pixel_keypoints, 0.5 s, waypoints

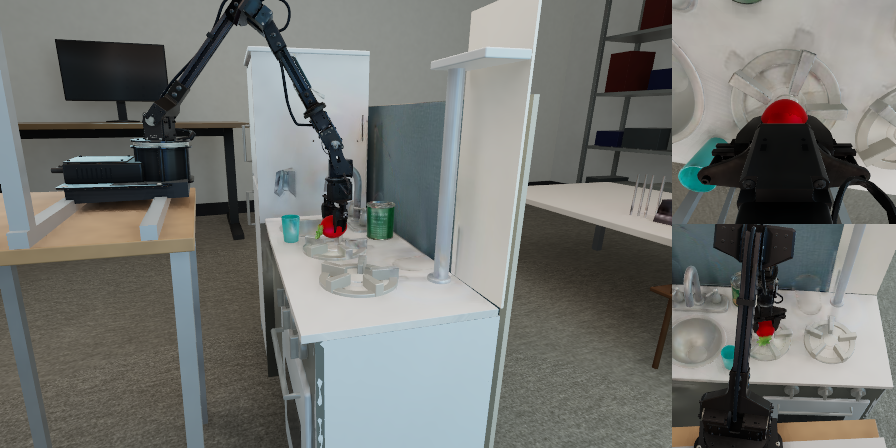R -4 1 806, 0 97 26, 45 23 -86, 37. Camera 269, 0 -96 -27

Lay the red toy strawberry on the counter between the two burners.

R471417397470511383473515421
